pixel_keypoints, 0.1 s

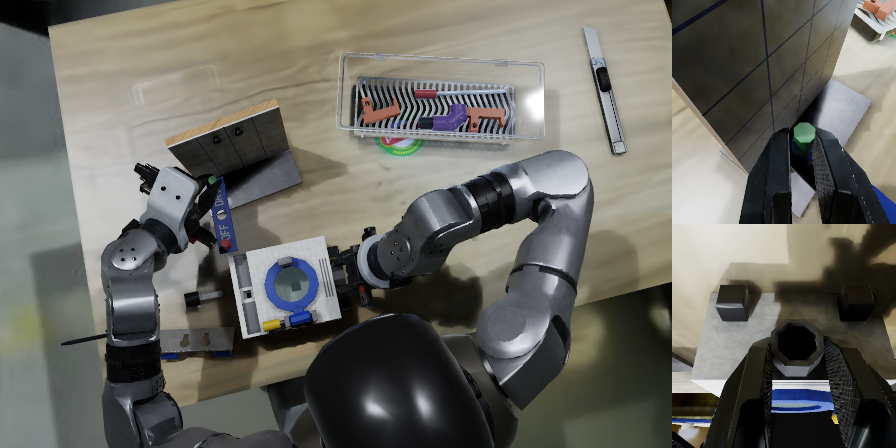R 5 69 883, -49 25 83, 21 96 -16, 26. L -162 -57 864, 44 -62 65, 85 51 -10, 10. Camera 931, 0 -17 -99

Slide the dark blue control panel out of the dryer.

R553549500502566498506587502 L313535486373450490360441489
